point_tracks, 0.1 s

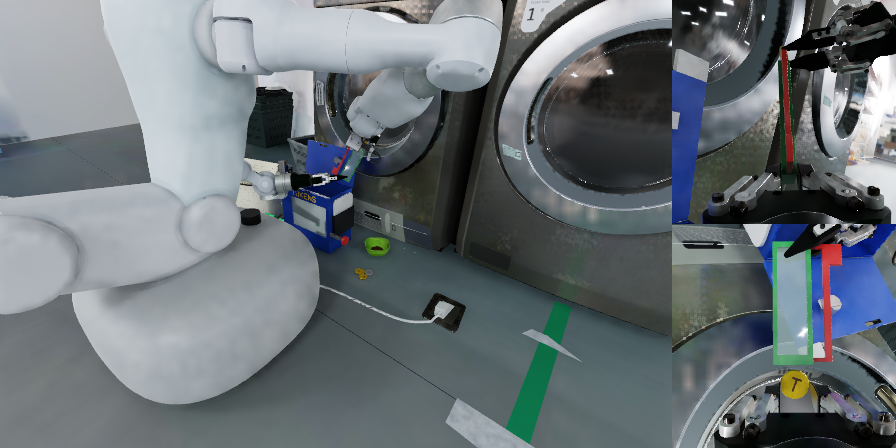R 93 -279 1103, 5 -4 100, -88 -48 2, 28. L 31 -165 1152, 98 -6 -17, -15 24 -96, 13. Camera 728, 0 -87 -49
0: (365.2, 132.5, 0.984)
1: (369.9, 144.5, 1.103)
2: (357.5, 137.8, 1.104)
10: (311.6, 179.8, 1.173)
11: (344.2, 177.4, 1.136)
12: (345.4, 176.4, 1.168)

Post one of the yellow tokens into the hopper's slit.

0: (365.8, 132.1, 0.985)
1: (369.0, 144.6, 1.105)
2: (358.1, 138.7, 1.106)
10: (311.6, 179.8, 1.173)
11: (344.4, 177.2, 1.143)
12: (345.1, 176.7, 1.162)
